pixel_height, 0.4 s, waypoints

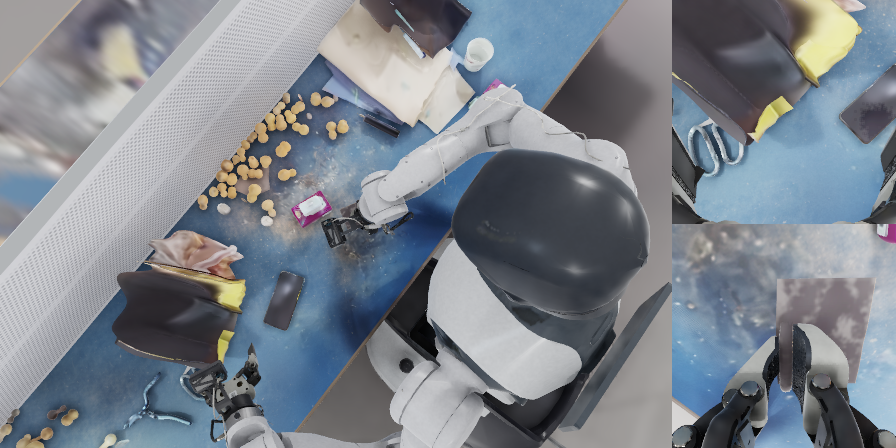R 70 1348 216, -14 99 -6, -37 1 93, 8. L -244 1194 -115, -41 58 70, 87 2 49, 121. Camera 1411, 0 99 15, 100 0 0

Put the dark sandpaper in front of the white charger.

R341233057500479500492
